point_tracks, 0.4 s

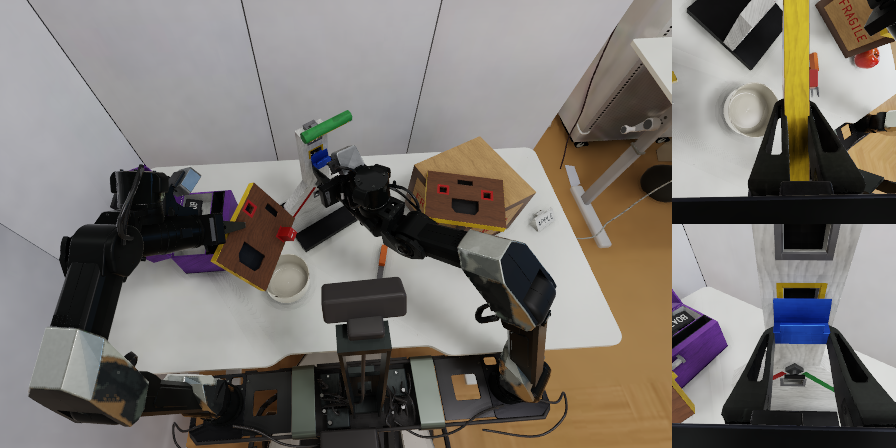R -23 -121 738, -56 -62 55, 82 -50 27, 40. L -184 3 654, 60 -10 80, 80 -5 -60, 16. Camera 829, -2 -52 -86
0: (359.1, 199.2, 0.671)
1: (312.7, 172.5, 0.730)
2: (336.5, 159.3, 0.746)
10: (173.8, 234.1, 0.558)
11: (242.5, 225.4, 0.643)
12: (230.2, 226.4, 0.665)

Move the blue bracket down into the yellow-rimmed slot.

0: (356.5, 195.3, 0.675)
1: (318.5, 164.4, 0.738)
2: (326.4, 160.1, 0.744)
10: (174.6, 233.6, 0.560)
11: (240.1, 225.5, 0.650)
12: (233.4, 226.1, 0.662)
